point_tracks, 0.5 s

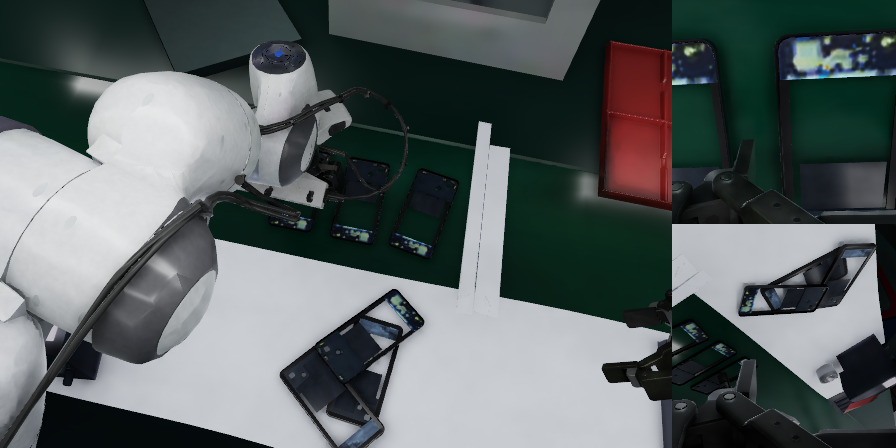R 309 135 690, -66 22 72, -55 51 -66, 88. L -59 -54 1077, 4 45 89, -96 -22 16, 88. Camera 947, 0 -46 -89
0: (736.8, 335.2, 0.604)
1: (626.7, 315.9, 0.726)
2: (602.5, 378.6, 0.654)
10: (294.8, 154.2, 0.970)
11: (272.2, 186.1, 1.086)
12: (332.0, 199.3, 1.068)

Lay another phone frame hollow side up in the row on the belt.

0: (736.8, 335.3, 0.604)
1: (626.8, 315.7, 0.726)
2: (602.4, 378.9, 0.654)
10: (306.0, 164.9, 0.920)
11: (290.2, 183.7, 1.046)
12: (330.6, 227.9, 1.006)
